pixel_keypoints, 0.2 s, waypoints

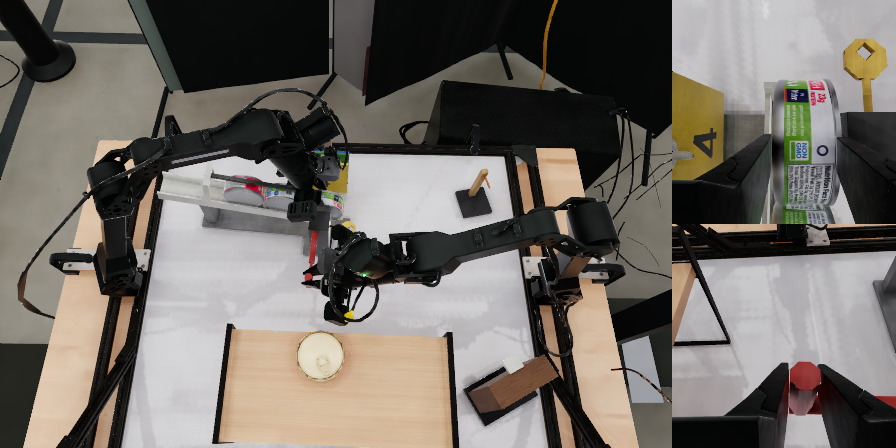R -52 103 928, -82 17 55, 8 -91 40, 14. L -31 -59 1005, 38 41 83, -8 91 -41, 30. Camera 1066, 1 -40 -92

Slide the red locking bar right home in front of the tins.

R526570500472589503474574497 L453412498479462505480450493
